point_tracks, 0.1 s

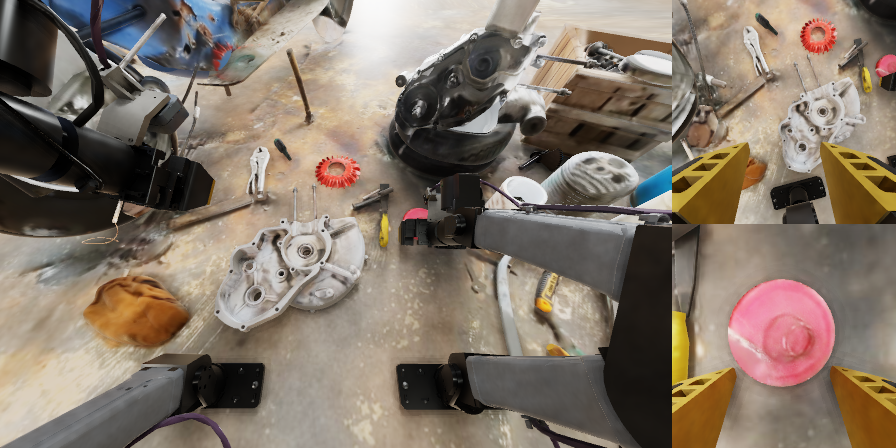R 235 30 578, 3 11 99, 100 4 -3, 92. L -222 -55 313, 14 6 99, 97 21 -15, 67. Camera 531, -1 -51 -86
0: (446.0, 232.1, 0.458)
1: (403.3, 234.5, 0.579)
2: (446.0, 236.1, 0.576)
10: (69.1, 153.9, 0.194)
11: (208.3, 191.6, 0.307)
12: (156.1, 180.1, 0.319)

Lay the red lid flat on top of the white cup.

0: (445.3, 226.7, 0.465)
1: (402.8, 229.6, 0.586)
2: (445.4, 230.8, 0.582)
10: (69.2, 153.9, 0.194)
11: (208.5, 191.7, 0.306)
12: (156.1, 180.2, 0.320)
